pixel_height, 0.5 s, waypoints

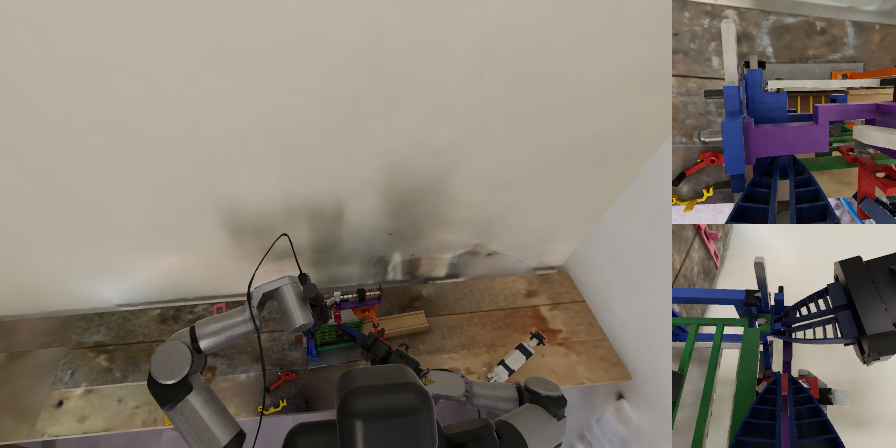R -12 975 429, -82 2 58, -3 -100 -2, 4. L -92 979 451, 11 95 28, 97 -16 16, 8. Camera 1203, -2 76 65, 100 3 0

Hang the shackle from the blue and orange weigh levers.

R339327229500500501496 L315322224500500500492
